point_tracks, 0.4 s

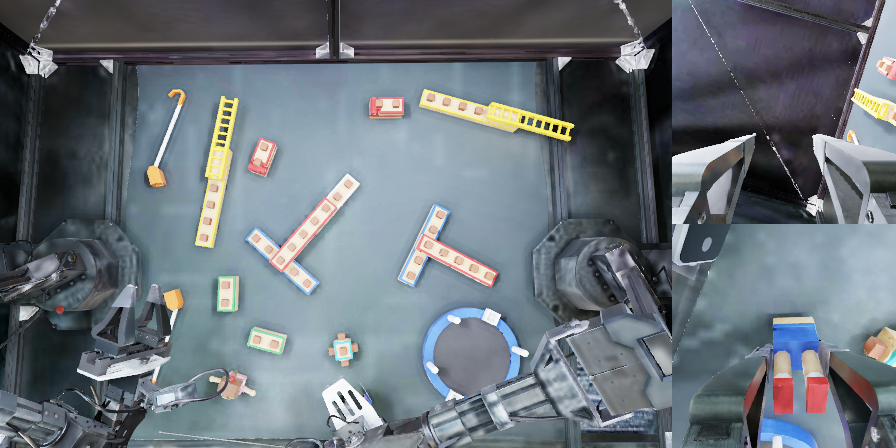R 40 316 781, 1 10 100, -55 -83 8, 30. L -279 100 644, 25 -97 2, 27 9 96, 43. Camera 853, -1 -11 -99
0: (362.7, 429.0, 0.661)
1: (366.8, 416.4, 0.779)
2: (351.2, 391.9, 0.783)
10: (121.4, 373.5, 0.641)
11: (157.6, 291.6, 0.674)
12: (127.7, 294.2, 0.614)

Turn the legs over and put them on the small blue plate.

0: (331.0, 428.4, 0.645)
1: (334.9, 408.4, 0.764)
2: (328.9, 398.1, 0.766)
10: (121.4, 373.5, 0.641)
11: (157.8, 291.6, 0.675)
12: (127.4, 294.2, 0.613)
